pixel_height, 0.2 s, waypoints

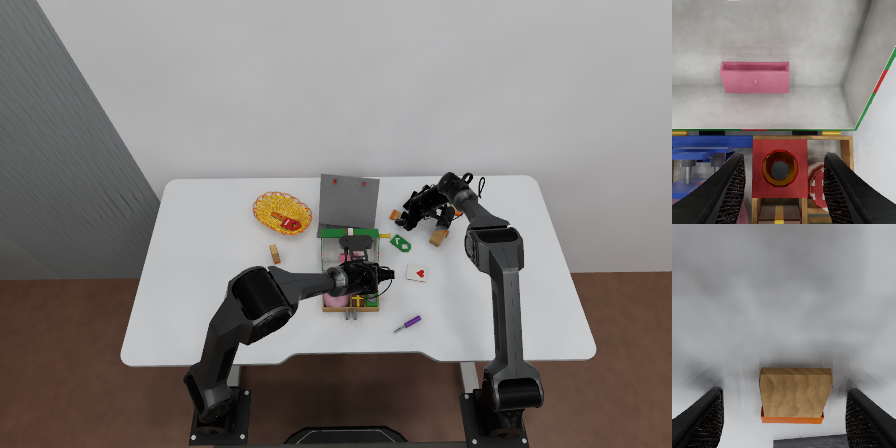R 202 1012 685, -44 87 23, -45 0 -89, 57. L 59 952 466, 1 87 50, 100 -1 1, 43. Camera 1027, 0 84 54, 100 0 0

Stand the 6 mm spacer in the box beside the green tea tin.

R401216011500499501501 L358273078499500502499
